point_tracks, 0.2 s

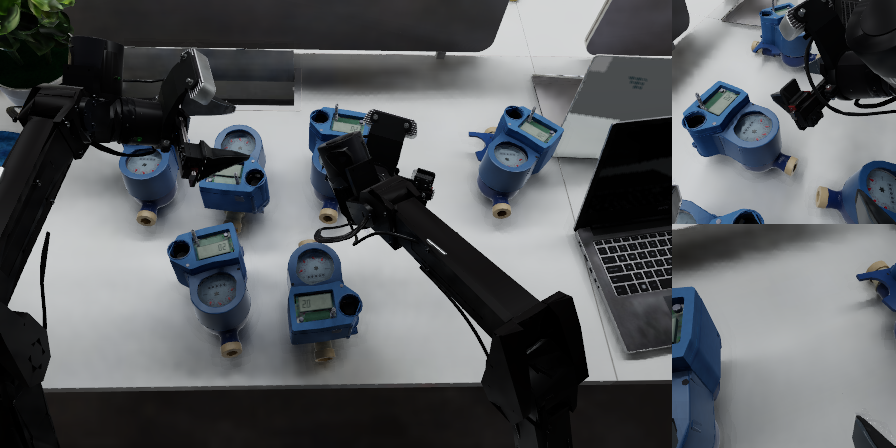R 80 -91 902, 26 -35 90, 94 31 -15, 87. L -140 -124 765, 85 1 52, 30 81 -51, 87. Camera 871, 4 -50 -87
0: (370.9, 189.1, 0.793)
1: (354.2, 157.2, 0.909)
2: (418.4, 176.8, 0.894)
10: (141.0, 123.0, 0.702)
11: (241.1, 162.1, 0.738)
12: (224.7, 104.5, 0.792)

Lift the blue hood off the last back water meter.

0: (392.3, 186.9, 0.801)
1: (378.9, 153.6, 0.917)
2: (441.8, 176.8, 0.897)
10: (140.9, 123.0, 0.702)
11: (241.1, 162.3, 0.737)
12: (224.6, 104.2, 0.792)
